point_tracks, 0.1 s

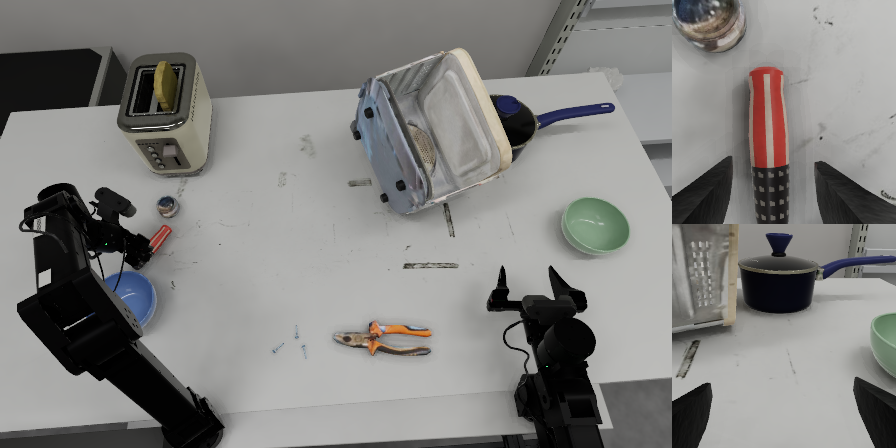R 376 94 825, 6 -79 61, 100 1 -8, 88. L -417 42 896, 23 15 96, 85 44 -28, 47. Camera 857, -2 -47 -88
0: (541.2, 329.1, 0.752)
1: (498.7, 271.0, 0.830)
2: (555.3, 272.2, 0.820)
10: (97.3, 237.4, 0.780)
11: (152.6, 251.1, 0.886)
12: (130.0, 236.8, 0.905)

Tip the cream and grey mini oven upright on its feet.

10: (96.8, 237.5, 0.779)
11: (152.5, 251.0, 0.885)
12: (129.5, 236.5, 0.904)
